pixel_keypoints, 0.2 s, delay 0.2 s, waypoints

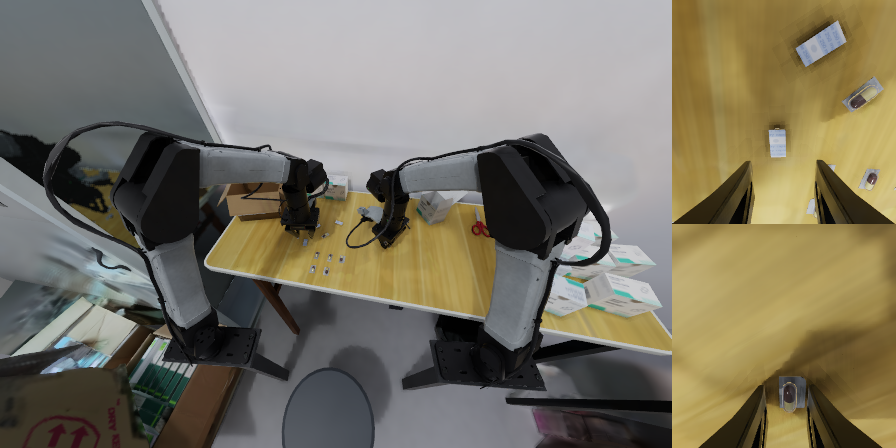R 161 58 654, 4 66 75, 68 -57 47, 28. L -97 33 644, 3 66 75, 100 3 -7, 41. Camera 553, -4 -65 -76

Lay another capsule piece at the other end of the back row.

R557488501546534500554520500 L463476503480517502458516502
